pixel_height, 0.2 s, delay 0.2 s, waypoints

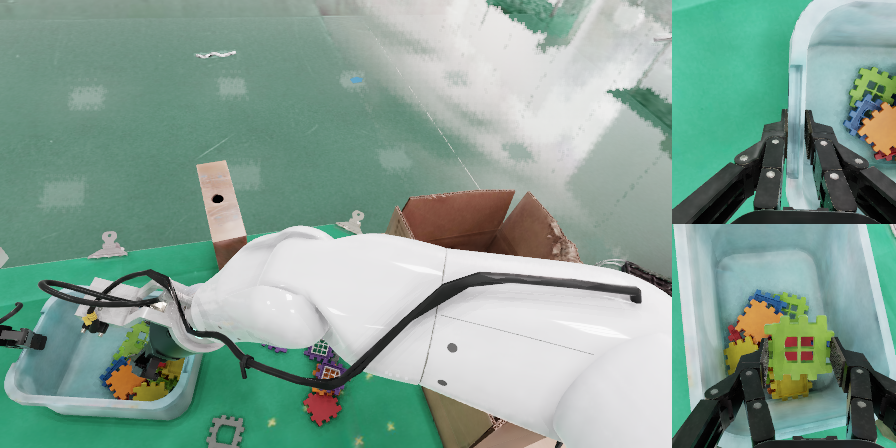R -230 604 251, -54 81 22, 17 -15 97, 50. L -408 637 255, 7 95 31, 100 -7 -3, 13. Camera 745, 8 77 64, 100 -10 0

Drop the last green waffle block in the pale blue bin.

R148344115500500500489 L033343108499500500490
